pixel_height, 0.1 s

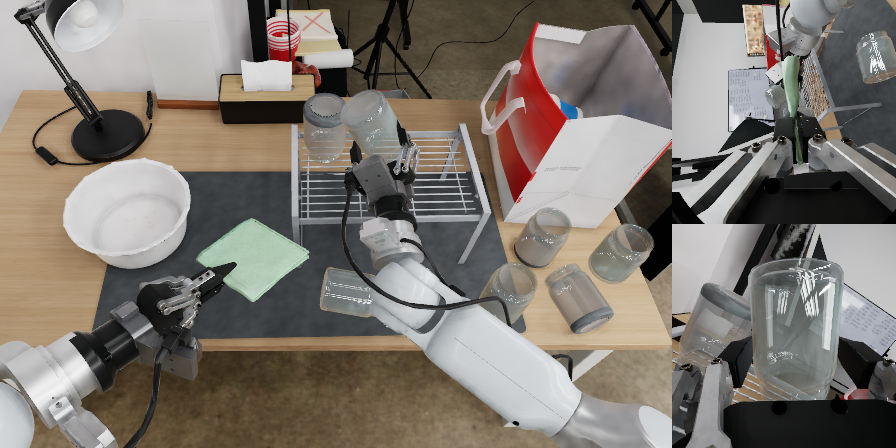R 93 593 620, -11 -13 99, 86 -52 3, 75. L -108 543 317, 66 20 73, -10 98 -17, 6. Camera 857, 3 81 58, 100 -4 0

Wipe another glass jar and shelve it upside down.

R381123259490506514459 L232263327537509533494
